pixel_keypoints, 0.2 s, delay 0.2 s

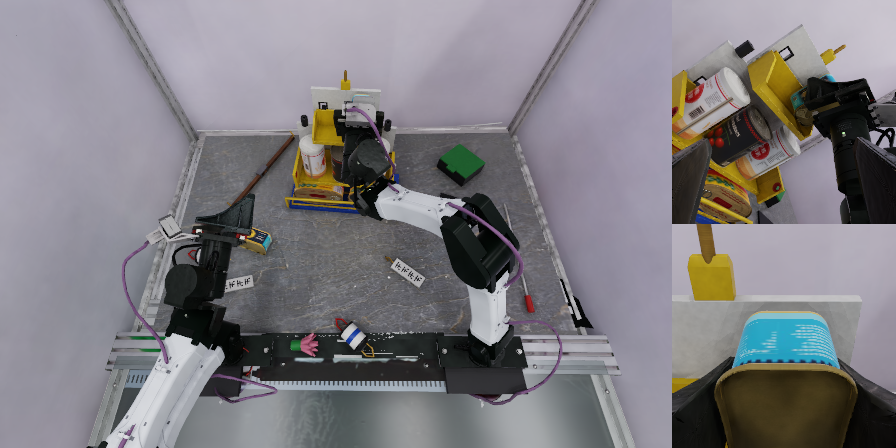R 60 -272 754, 10 -97 20, 99 8 -9, 53. L -196 -42 671, 9 -97 22, 44 -16 -89, 81. Camera 857, -3 -49 -87

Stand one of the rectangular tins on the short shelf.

R521400506518330503532331508 L398555500412463505404477496
